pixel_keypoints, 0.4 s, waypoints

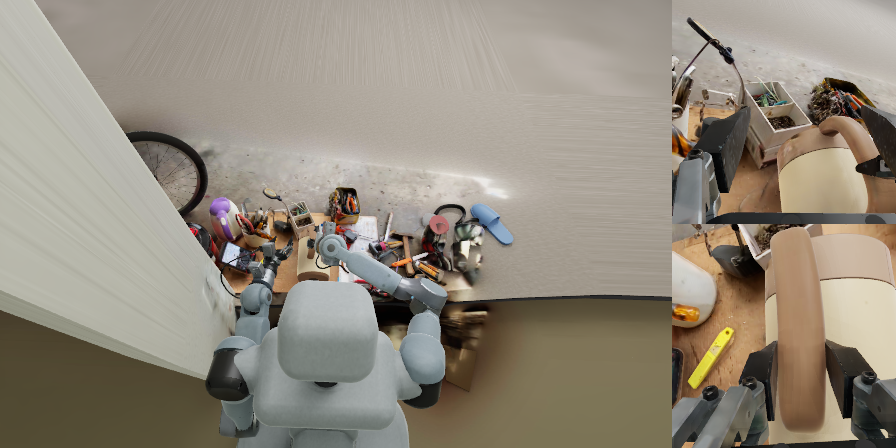R -101 83 1397, -31 1 95, 94 15 30, 30. L -210 54 1317, 21 -67 72, 95 -3 -30, 72. Camera 1421, 3 -53 -85

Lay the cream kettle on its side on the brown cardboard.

R482531501474530506479530499 L437552500450512493444525505
